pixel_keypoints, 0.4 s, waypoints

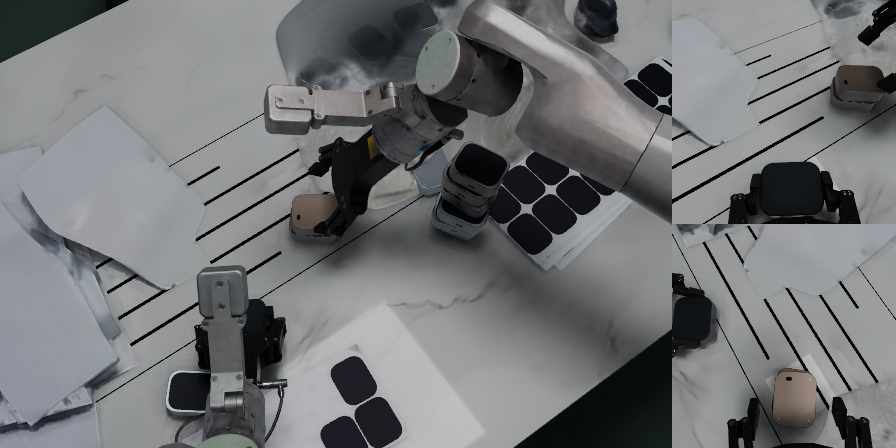R -14 -32 892, -54 41 73, -9 -90 43, 69. L -107 111 871, -7 -46 89, 100 -8 4, 58. Camera 864, 0 -44 -90

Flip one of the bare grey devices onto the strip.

R549384500491514499485408501 L404746501423642500391646502
